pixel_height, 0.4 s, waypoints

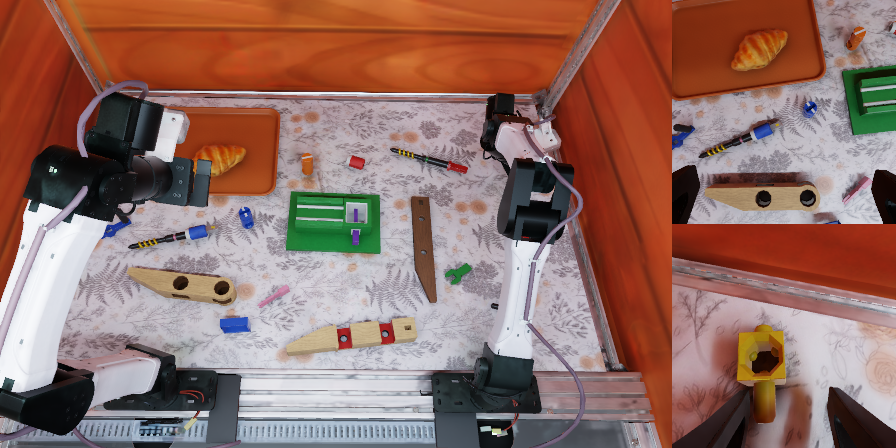R 494 930 673, 70 70 15, 23 -1 -97, 44. L -233 625 421, 9 81 58, 99 1 -16, 90. Camera 957, 2 88 48, 100 -3 0

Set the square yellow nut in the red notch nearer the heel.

R526163022502496502501 L177176331500500500500
